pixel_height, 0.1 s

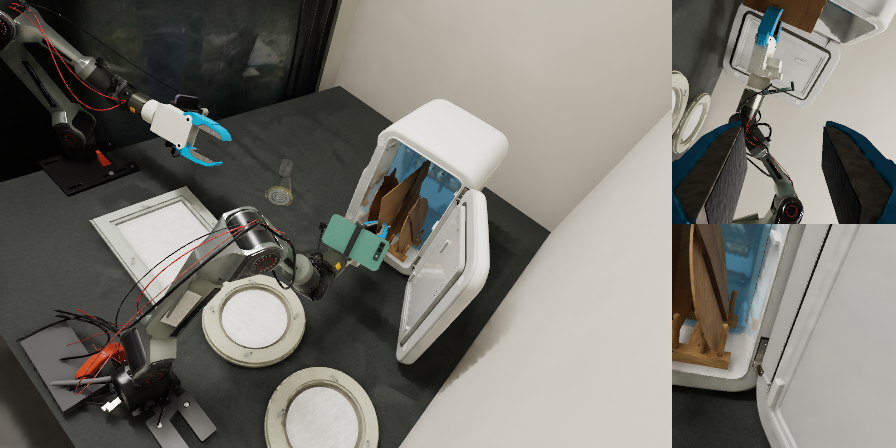R 318 712 730, 63 16 76, 77 -25 -59, 2. L -118 630 807, 90 1 -44, 19 -91 38, 51. Camera 863, 19 69 70, 96 -27 0

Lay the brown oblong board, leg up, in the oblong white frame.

R382225165500500499498 L220150233500500500499
